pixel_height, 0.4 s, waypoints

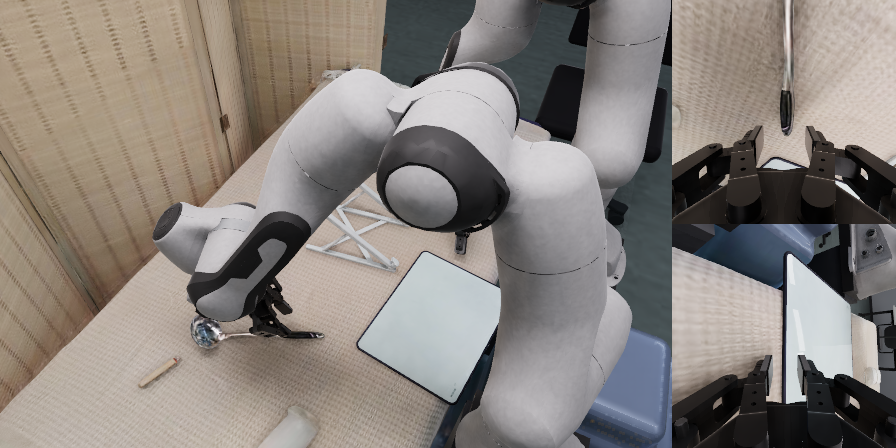R 284 927 730, -13 58 -80, -33 -79 -52, 25. L -102 885 515, 47 88 -1, 0 0 100, 40. Camera 959, 0 76 65, 100 0 0

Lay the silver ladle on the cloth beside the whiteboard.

R461245033500500500501 L286331023500499500460
